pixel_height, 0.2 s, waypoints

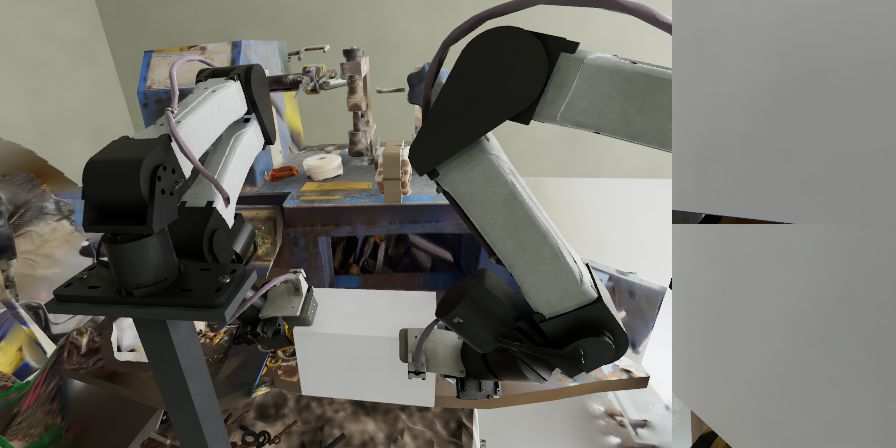R 120 426 440, -32 65 69, 11 -70 70, 0. L -102 413 492, 59 80 12, -22 31 -92, 0. Camera 492, -4 41 91, 100 9 0

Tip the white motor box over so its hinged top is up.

R426351079499499508500 L304338083495502493500
